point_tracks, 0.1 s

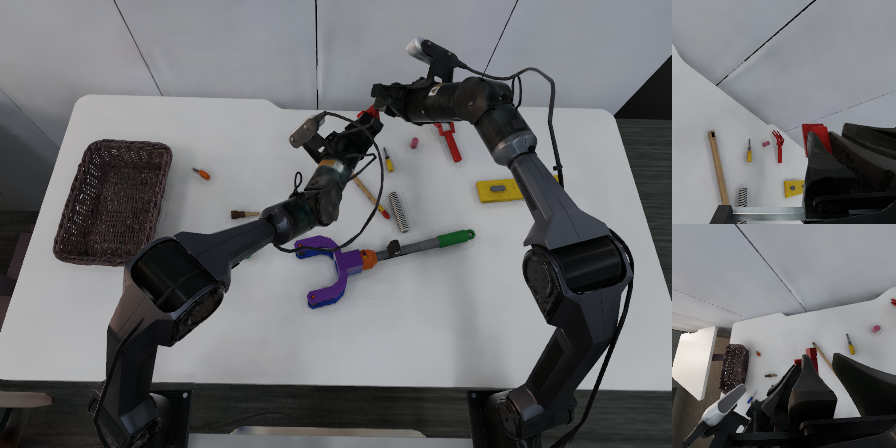R 96 -216 790, -50 -19 84, 83 15 53, 32. L 48 -188 807, 37 -73 57, 55 -32 -77, 17. Camera 903, 3 -41 -91
0: (434.2, 102.8, 0.689)
1: (377.4, 101.2, 0.776)
2: (399.5, 109.6, 0.804)
10: (338.1, 165.3, 0.739)
11: (368.1, 117.8, 0.793)
12: (356.1, 127.7, 0.821)

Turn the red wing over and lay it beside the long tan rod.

0: (428.9, 102.6, 0.699)
1: (373.3, 100.6, 0.785)
2: (394.9, 109.0, 0.813)
10: (338.1, 165.3, 0.739)
11: (365.3, 120.2, 0.799)
12: (358.9, 125.5, 0.815)
